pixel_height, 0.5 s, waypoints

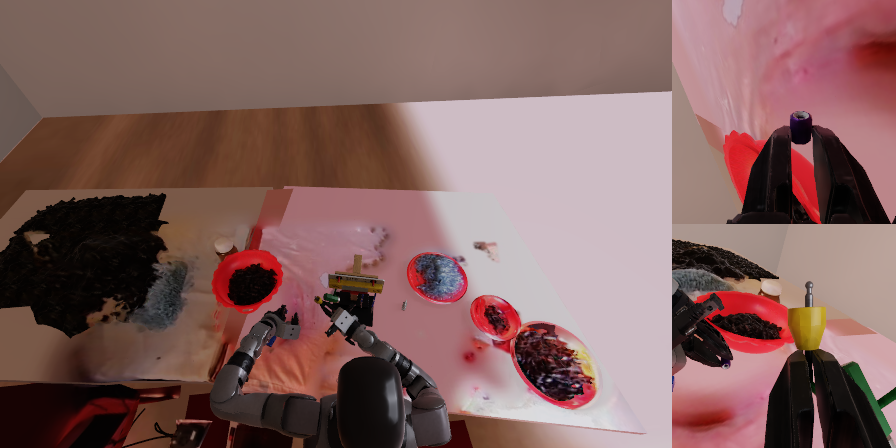R -34 884 432, -75 1 66, 63 -29 72, 4. L -169 991 456, 23 69 69, -30 72 -63, 11. Camera 1077, 1 76 65, 100 -1 0

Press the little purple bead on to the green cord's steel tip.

R323304193500500500496 L285300151574518506489
